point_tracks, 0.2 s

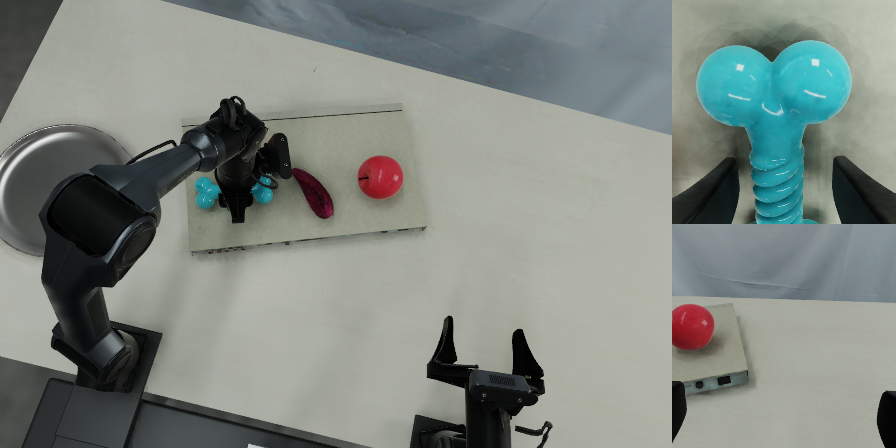R 215 156 775, 11 -83 55, 98 19 10, 100. L -181 -57 947, -21 34 92, 13 94 -32, 50. Camera 953, 11 -32 -94
0: (487.9, 415.9, 0.710)
1: (444.6, 324.0, 0.769)
2: (522.6, 338.2, 0.782)
10: (236.8, 161.4, 0.837)
11: (235.2, 210.0, 0.936)
12: (232.6, 173.9, 0.958)

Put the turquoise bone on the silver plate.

10: (235.6, 162.2, 0.838)
11: (234.2, 210.1, 0.937)
12: (231.6, 173.7, 0.959)
